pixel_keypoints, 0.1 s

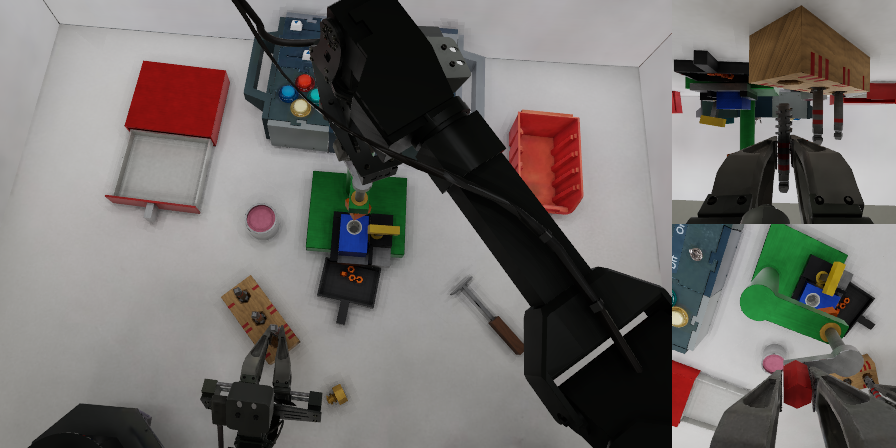R 14 -91 554, -1 29 96, 34 90 -27, 18. L -84 154 662, 11 -80 59, -99 -11 3, 10. Camera 774, 1 -29 -96

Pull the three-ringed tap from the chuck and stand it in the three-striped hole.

R519296503510372498516394507 L424810507429673505444675506
